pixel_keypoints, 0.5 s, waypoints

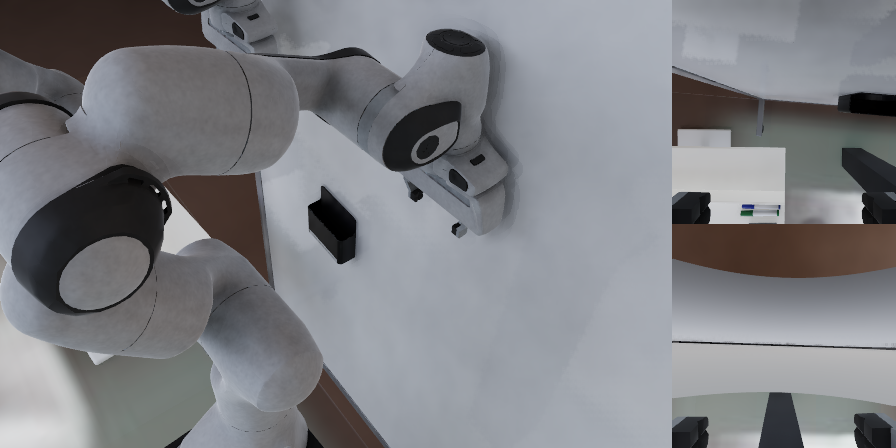R 149 -20 941, 4 67 74, 61 58 -55, 78. L -181 -287 1214, -3 69 73, 64 57 -52, 78. Camera 1172, 0 -68 -73

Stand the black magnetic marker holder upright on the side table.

L409225509431324510407294508
